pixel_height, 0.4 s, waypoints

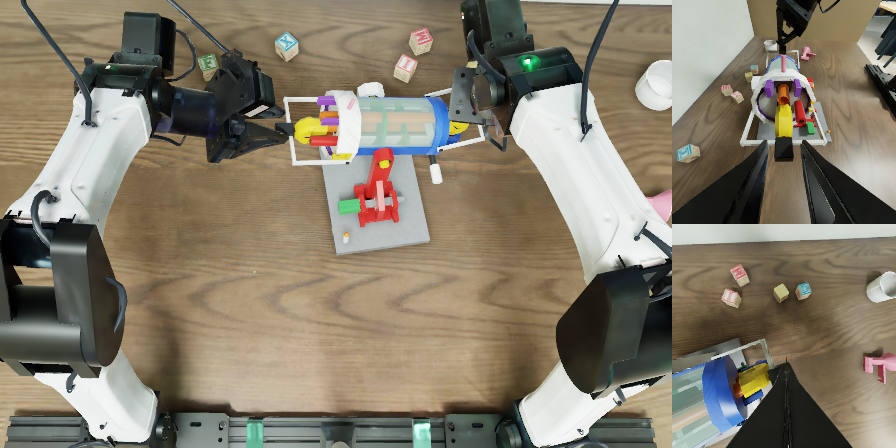R 235 675 408, 21 87 45, 97 -15 -18, 0. L -53 669 359, 87 48 13, 15 0 -99, 35. Camera 856, 3 95 32, 100 -4 0

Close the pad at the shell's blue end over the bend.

R484110161499497501500 L277126187500500500501
